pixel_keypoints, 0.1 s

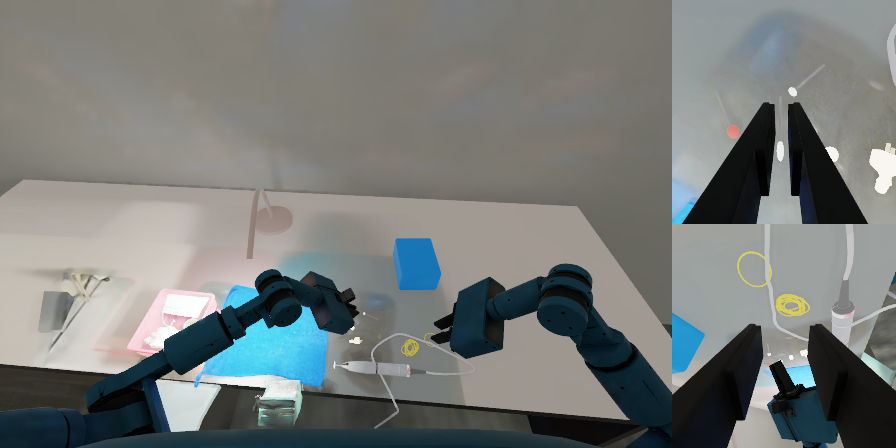R 232 240 713, -43 51 75, -39 64 -66, 29. L 43 230 842, 58 38 72, 40 63 -66, 8. Base. Camera 770, -1 -73 -69

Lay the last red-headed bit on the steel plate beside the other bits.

R644637500605645503601677497 L489616500519639497513623503 B500500500
